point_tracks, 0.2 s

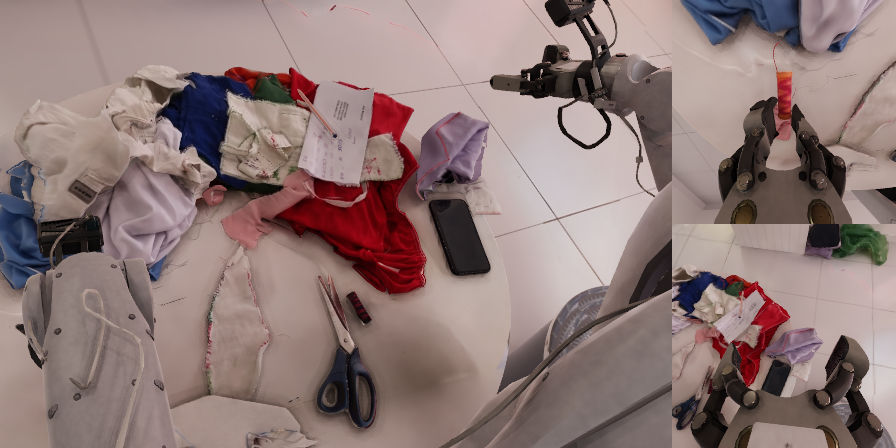R 277 -236 890, -63 -31 71, 77 -38 52, 121. L -307 127 744, -36 21 91, 91 -13 39, 17. Camera 822, 28 -51 -81
0: (588.9, 81.1, 0.804)
1: (486.6, 82.4, 0.853)
2: (542.0, 60.4, 0.926)
10: (96.7, 316.5, 0.635)
11: (113.3, 319.8, 0.751)
12: (82.4, 325.6, 0.736)

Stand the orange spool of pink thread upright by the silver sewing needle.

10: (122.7, 330.6, 0.638)
11: (133.4, 334.1, 0.752)
12: (114.9, 335.8, 0.745)
